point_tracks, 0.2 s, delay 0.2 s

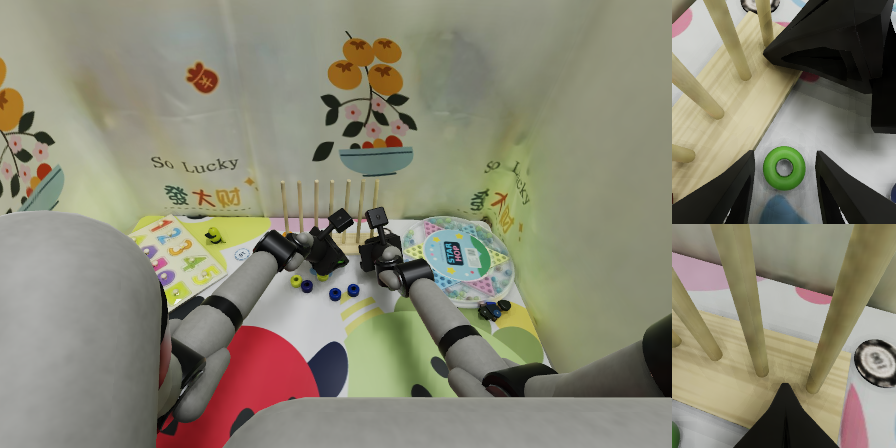R 80 52 853, -30 -19 93, 93 -25 25, 0. L 11 80 813, 60 24 77, 52 61 -59, 38. Base. Camera 667, 1 -70 -71
0: (388.2, 257.6, 0.741)
1: (363.7, 245.4, 0.851)
2: (370.8, 243.3, 0.856)
10: (308.1, 247.6, 0.721)
11: (346.9, 264.6, 0.796)
12: (334.3, 248.7, 0.831)
base: (0.000, 0.000, 0.000)

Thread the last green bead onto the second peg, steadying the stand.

0: (387.9, 254.7, 0.739)
1: (363.3, 242.6, 0.848)
2: (370.4, 240.5, 0.853)
10: (309.2, 251.6, 0.731)
11: (346.9, 267.5, 0.807)
12: (335.5, 252.9, 0.839)
